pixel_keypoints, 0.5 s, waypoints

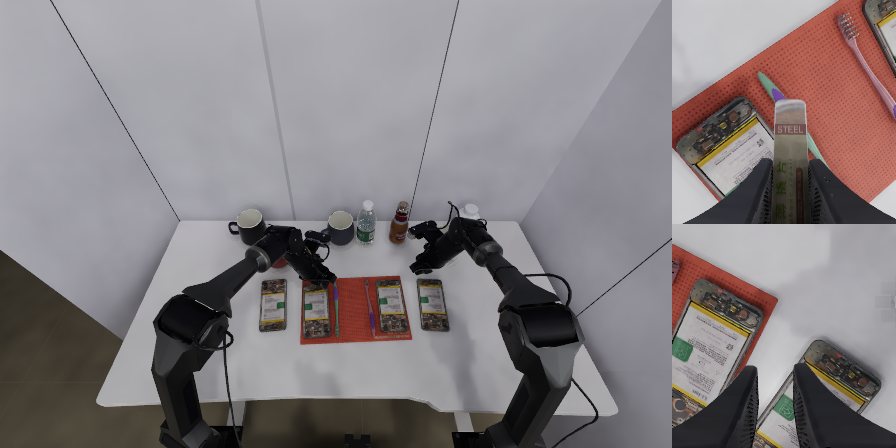R 234 122 885, -24 49 83, 86 -28 42, 19. L -38 157 864, 35 57 75, 81 22 -55, 19. Camera 853, -2 -66 -75

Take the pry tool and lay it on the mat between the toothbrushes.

R591544449558582431566566452 L464562476495596467491588466
